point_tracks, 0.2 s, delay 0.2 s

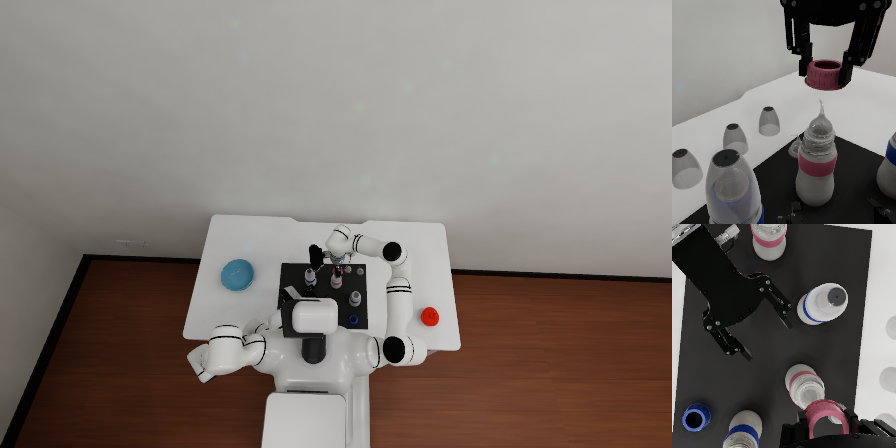R 3 192 1365, -1 46 89, -12 -88 46, 38. L -68 293 1419, 62 -27 73, 68 65 -34, 61. Camera 1480, 1 -47 -88
0: (337.3, 259.4, 1.259)
1: (337.6, 276.7, 1.351)
2: (336.0, 263.6, 1.378)
10: (300.8, 304.2, 1.331)
11: (326.5, 298.5, 1.405)
12: (314.2, 285.1, 1.433)

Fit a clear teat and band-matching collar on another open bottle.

0: (336.9, 258.7, 1.261)
1: (336.8, 271.8, 1.363)
2: (336.2, 267.3, 1.372)
10: (308.9, 302.3, 1.370)
11: (334.3, 294.2, 1.437)
12: (321.3, 281.4, 1.464)
